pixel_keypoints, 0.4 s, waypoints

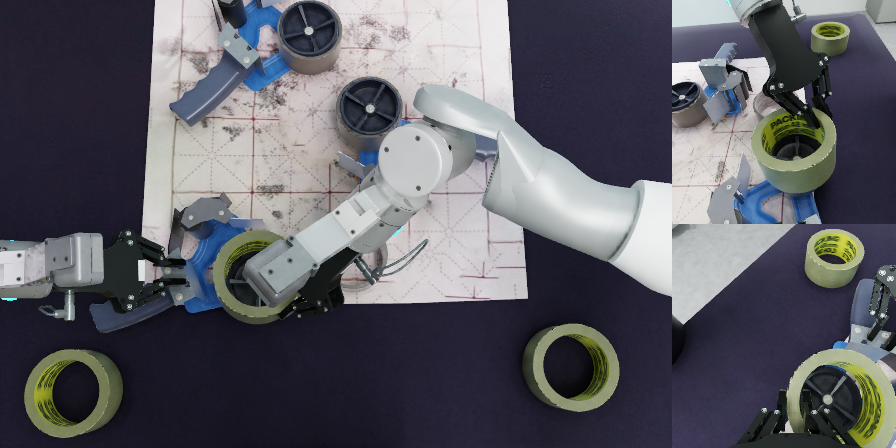R -59 87 726, -55 57 61, -62 -77 16, 13. L -186 56 755, 78 7 62, 7 98 -19, 13. Camera 828, -1 -20 -98

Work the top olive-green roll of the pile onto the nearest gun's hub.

R496540501450633513439612510 L232574506338602506338554508
